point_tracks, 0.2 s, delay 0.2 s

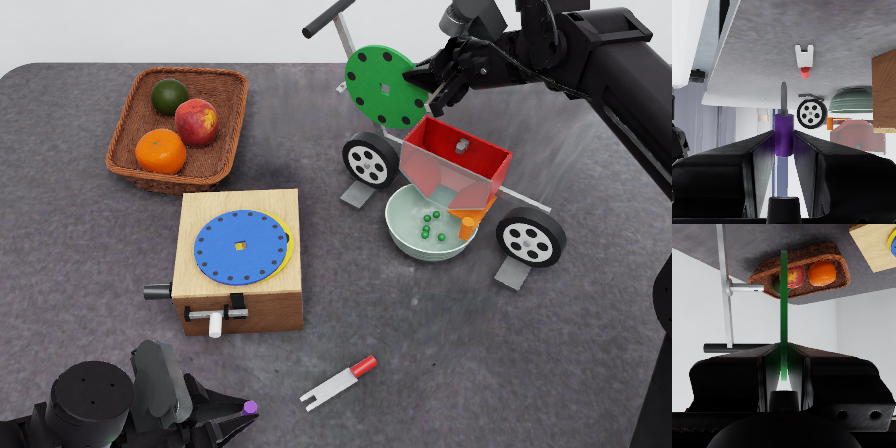R 93 -180 750, -73 -4 69, -54 65 -54, 5. L -97 204 665, 79 -1 61, -44 -70 57, 14. Camera 753, 1 -63 -78
0: (503.1, 61.5, 0.668)
1: (417.7, 70.3, 0.757)
2: (407.9, 81.0, 0.743)
10: (134.9, 437.7, 0.592)
11: (239.9, 399.8, 0.675)
12: (251.3, 427.4, 0.656)

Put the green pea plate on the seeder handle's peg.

0: (422.1, 83.9, 0.733)
1: (352.6, 89.0, 0.822)
2: (344.3, 97.1, 0.812)
10: (134.9, 437.6, 0.592)
11: (242.1, 405.3, 0.671)
12: (248.8, 421.4, 0.659)
